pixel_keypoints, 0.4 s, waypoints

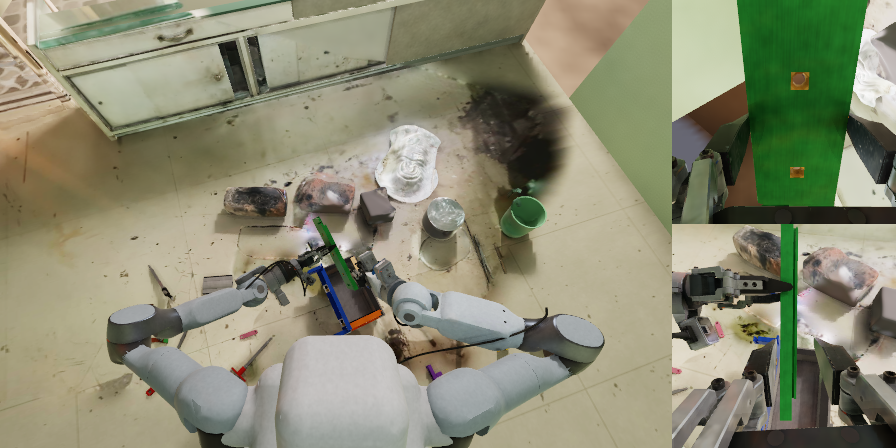R 53 121 1145, -43 -23 87, 81 -52 26, 31. L -18 74 1243, 83 -46 31, -33 4 94, 70. Camera 1509, 2 -41 -91

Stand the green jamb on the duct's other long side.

R533575495508562497519552496 L464559500493533485497533516
